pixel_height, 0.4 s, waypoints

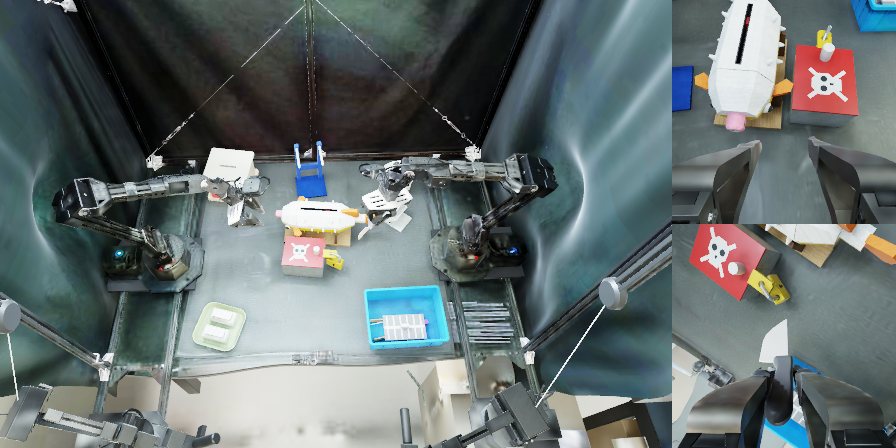R 119 1087 679, -32 94 -12, 82 34 45, 13. L -213 1180 755, 65 76 -2, 1 -4 -100, 40. Camera 1340, 1 85 53, 100 -1 0

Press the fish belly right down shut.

R379236242512477505487 L239224159503493523501
